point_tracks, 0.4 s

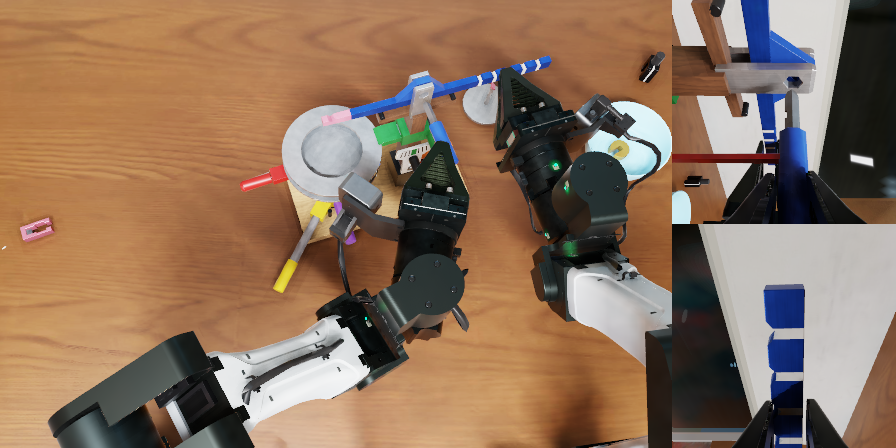R 198 -164 768, -29 -90 31, -1 33 94, 13. L 113 -74 716, 20 -93 32, -1 -33 -94, 14. Camera 898, 0 -33 -94
0: (547.9, 173.4, 0.731)
1: (510.9, 74.2, 0.752)
2: (503.7, 89.6, 0.784)
10: (423.5, 260.4, 0.677)
11: (443.2, 148.4, 0.700)
12: (438.9, 161.9, 0.732)

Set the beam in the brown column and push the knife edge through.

0: (547.8, 174.3, 0.734)
1: (508.5, 79.1, 0.763)
2: (504.3, 88.2, 0.782)
10: (423.6, 260.3, 0.677)
11: (442.3, 151.3, 0.707)
12: (439.8, 159.3, 0.725)
